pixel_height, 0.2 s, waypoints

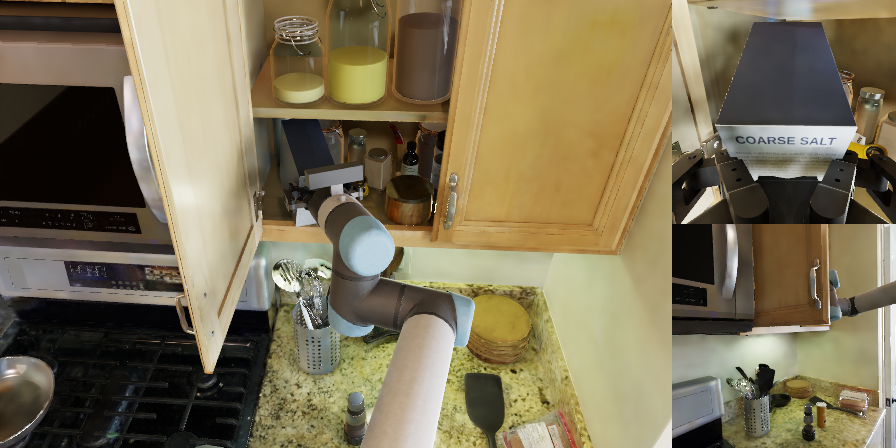R -46 544 853, -32 20 93, 95 0 33, 61. Camera 1166, 0 60 80, 100 0 0

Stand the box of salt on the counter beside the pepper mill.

R316189627501500500460
